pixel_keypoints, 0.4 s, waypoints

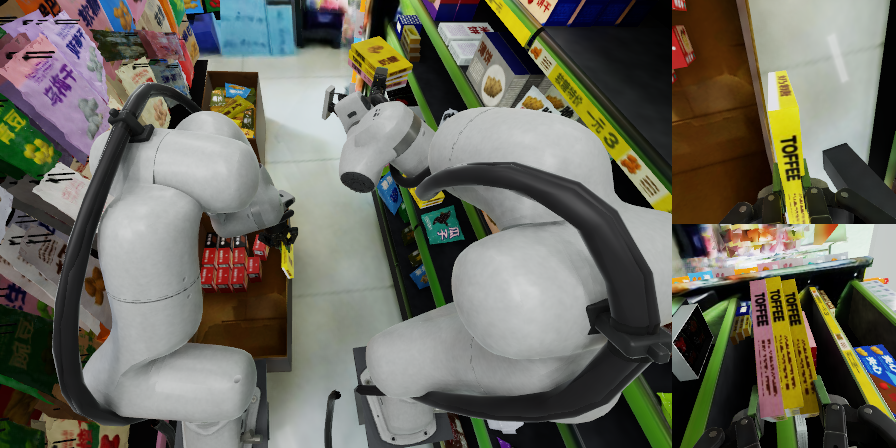R 111 -357 808, 21 -81 54, 6 -54 -84, 48. L -174 85 1100, 16 67 72, 99 -15 -8, 18. Camera 1383, 6 -54 -84

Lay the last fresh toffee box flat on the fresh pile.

R537332500543295481546279520 L466466507491495491486499496
